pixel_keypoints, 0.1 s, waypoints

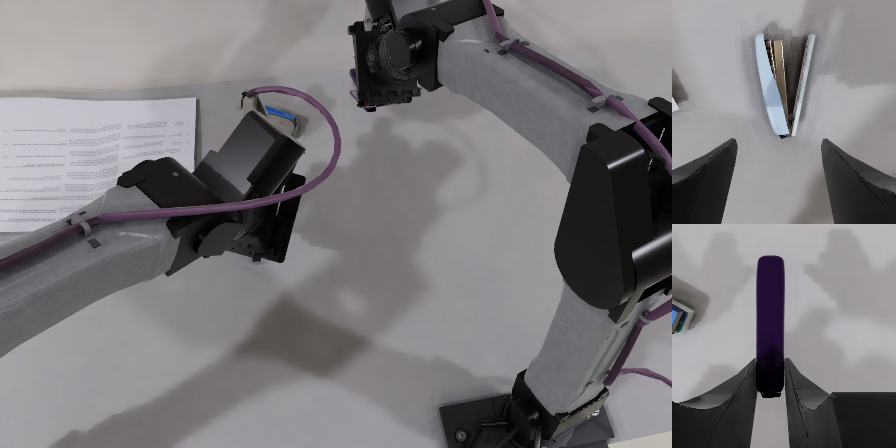R 45 -174 758, -21 -15 97, 98 -10 19, 18. L -105 9 693, 8 -9 99, 96 26 -6, 62. Camera 715, 8 -40 -91

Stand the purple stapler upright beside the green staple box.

R564341530533334526547332520 L393534523447530522382503517
